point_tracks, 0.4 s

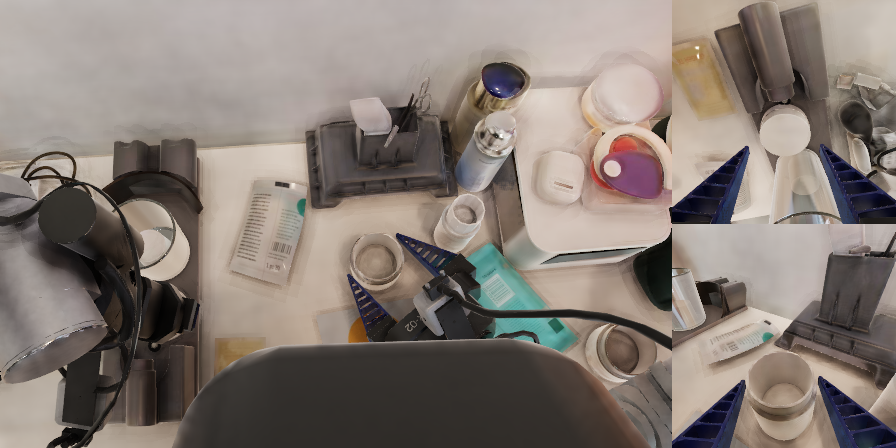R 48 41 715, -62 -64 45, 77 -62 17, 72. L -201 95 667, -1 28 96, -98 -17 4, 72. Camera 741, 0 -27 -96
0: (451.8, 335.8, 0.660)
1: (346.9, 285.7, 0.707)
2: (408.1, 234.8, 0.723)
10: (108.4, 293.7, 0.552)
11: (105.3, 305.3, 0.669)
12: (189.3, 320.3, 0.665)

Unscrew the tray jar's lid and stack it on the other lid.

0: (457.9, 338.7, 0.647)
1: (350.2, 286.2, 0.690)
2: (412.9, 234.3, 0.707)
10: (104.3, 294.3, 0.542)
11: (102.3, 306.1, 0.660)
12: (187.1, 321.6, 0.655)
